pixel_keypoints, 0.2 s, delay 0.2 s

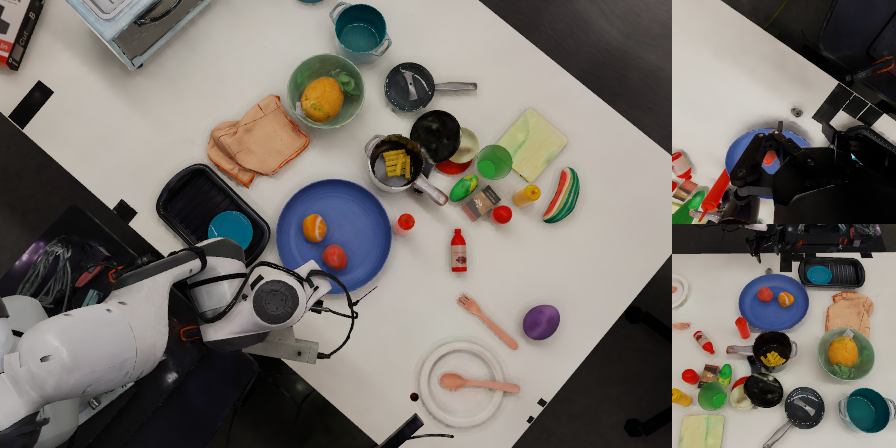R -96 159 1315, -1 12 99, -98 -18 2, 71. Camera 1410, 0 -12 -99

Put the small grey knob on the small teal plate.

R451617500476622500436611500
